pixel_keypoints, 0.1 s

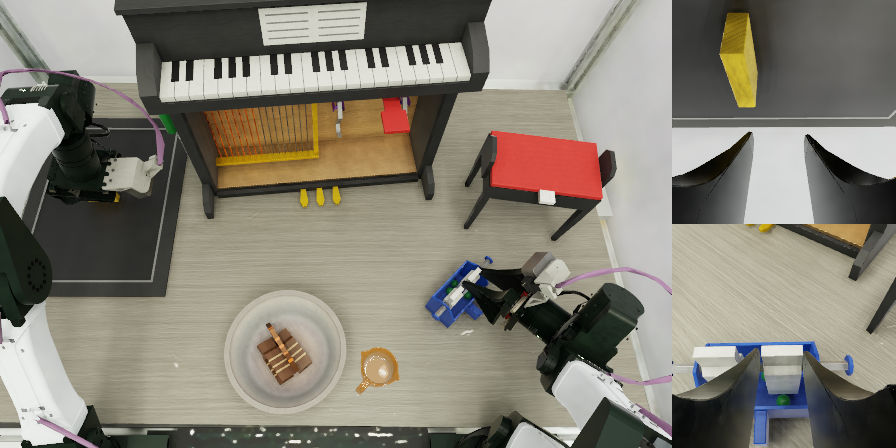R 232 92 775, -69 -59 42, 72 -62 32, 35. L -472 -59 850, -21 42 88, 1 90 -43, 40. Camera 826, 2 -43 -90

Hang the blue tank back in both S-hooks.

R704669489628613488646582489 L219397500236475498244428501
